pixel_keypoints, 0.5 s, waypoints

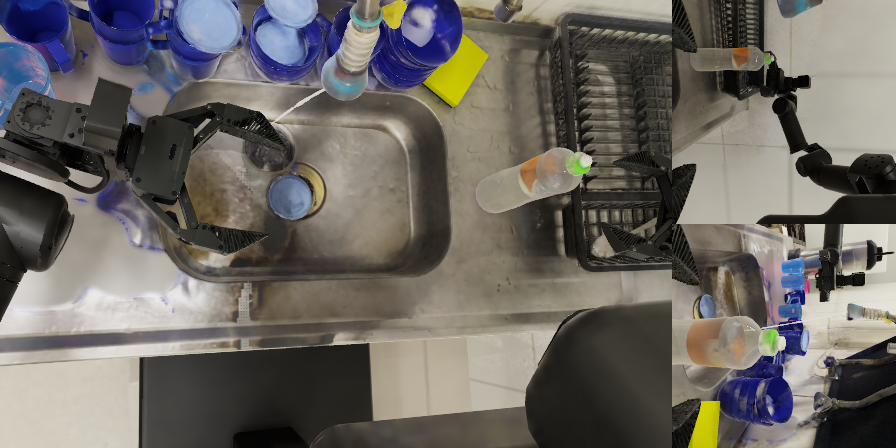R 377 -51 792, -95 -31 -2, 29 -93 22, 95. L -47 -30 597, 93 23 29, -17 96 -21, 95. Camera 812, 28 -15 -95

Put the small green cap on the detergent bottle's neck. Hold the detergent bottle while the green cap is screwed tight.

done
